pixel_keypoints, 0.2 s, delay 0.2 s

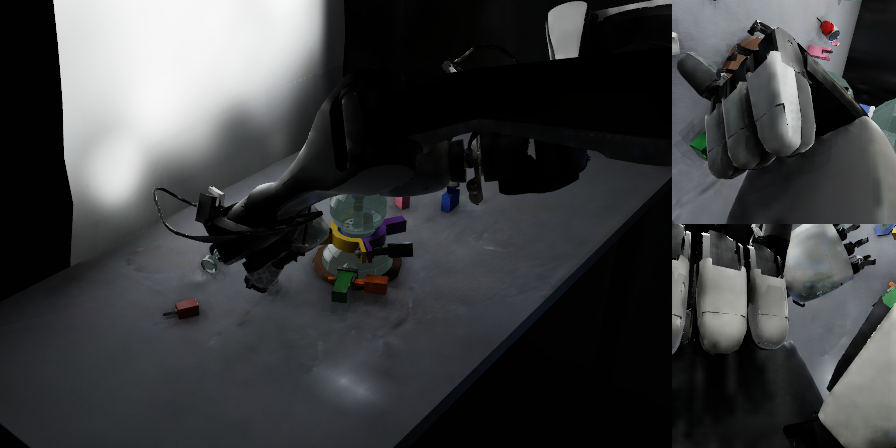R 55 -118 1113, -30 0 95, 93 -20 30, 76, tips 40 126 70, 44 22 78, 27 74 5, 40 74 -9, 51 73 -27. L -97 69 1231, 4 84 54, 54 -48 70, 31, tips 35 -102 69, 35 -44 71, 12 -75 5, 24 -76 -10, 38 -77 -26. Camera 737, 0 -86 -51

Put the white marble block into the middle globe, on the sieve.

R579346500506373499579351501t500500500i500500500r500500500 L428466522446556524422587521t500500500i500499500l500500500
